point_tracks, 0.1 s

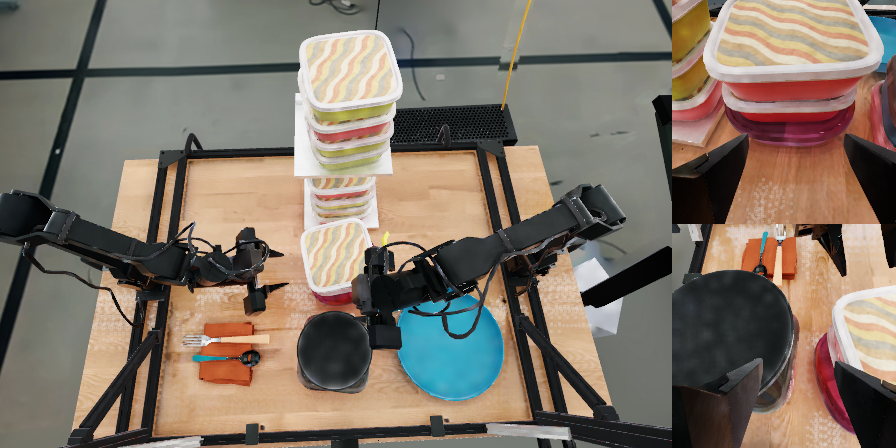R 44 160 756, -61 35 71, -2 -91 42, 48. L -125 104 866, 84 1 54, 21 91 -35, 65. Camera 968, 0 -38 -92
0: (402.6, 291.5, 0.670)
1: (359.0, 322.4, 0.742)
2: (357.5, 288.0, 0.771)
10: (228.4, 272.7, 0.802)
11: (284.0, 287.9, 0.852)
12: (278.1, 252.3, 0.881)

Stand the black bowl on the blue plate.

0: (399.9, 292.6, 0.669)
1: (357.2, 321.3, 0.743)
2: (356.0, 291.2, 0.769)
10: (228.5, 272.7, 0.802)
11: (284.0, 288.1, 0.851)
12: (278.0, 252.2, 0.881)
